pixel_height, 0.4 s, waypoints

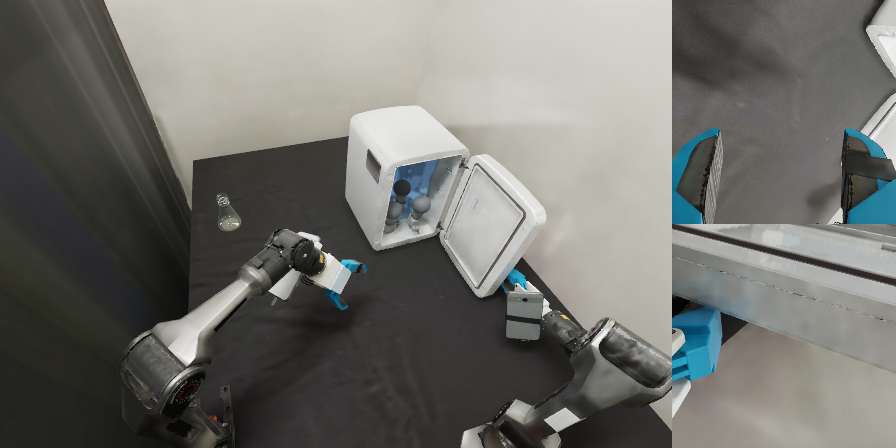R 515 783 552, -15 36 92, -19 -92 33, 0. L 60 696 441, 38 87 32, 47 -48 74, 85. Camera 869, 2 73 68, 100 -3 0

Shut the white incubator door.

R476280089501497499500 L353286174501501499501
